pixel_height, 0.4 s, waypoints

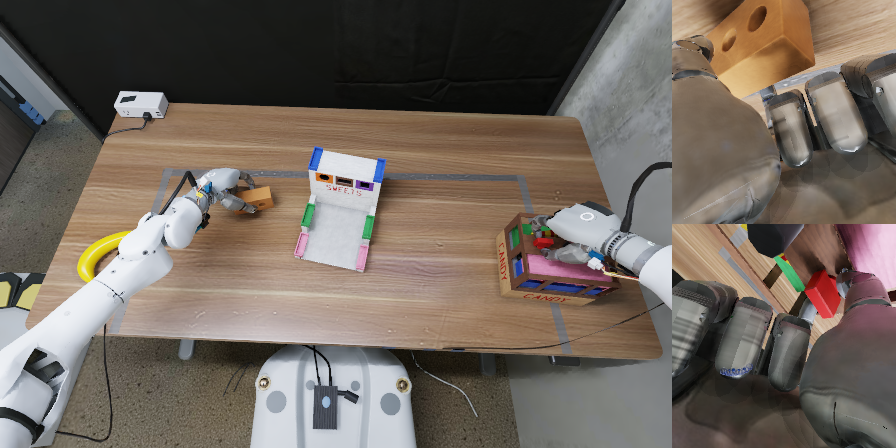R 445 696 320, 15 98 16, 16 14 -98, 23, tips -62 -148 229, -59 -178 229, -28 -145 132, -7 -147 129, 13 -153 122. L -219 809 497, 25 97 6, -22 0 97, 49, tips -71 139 220, -72 199 220, -33 152 123, -12 153 120, 8 159 113. Camera 848, 0 89 46, 100 0 0

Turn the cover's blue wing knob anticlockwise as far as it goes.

R558231198501512497503t500499500i500501500 L246189091500500500503t500500500i500500500
